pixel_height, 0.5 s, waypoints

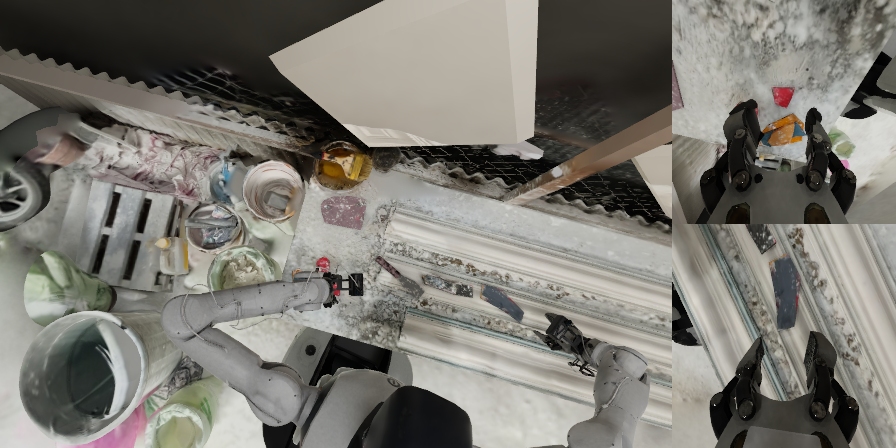R 652 1320 -123, -52 76 40, 64 3 76, 58. L -8 1339 -14, 30 95 1, 4 -1 -100, 61. Camera 1438, 0 99 15, 100 0 0

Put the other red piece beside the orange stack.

R541325118500500500501 L335290101501499499501
